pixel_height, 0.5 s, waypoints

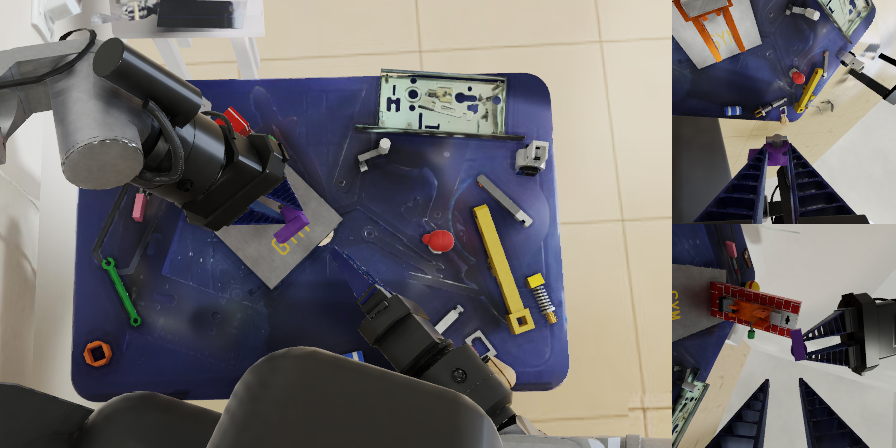R 5 912 131, -66 25 71, -33 -94 2, 31. L -54 905 184, 53 84 -10, 75 -41 52, 22. Camera 1166, 0 98 18, 100 0 0

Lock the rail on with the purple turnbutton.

R323272261513491492499 L288210261500500500478
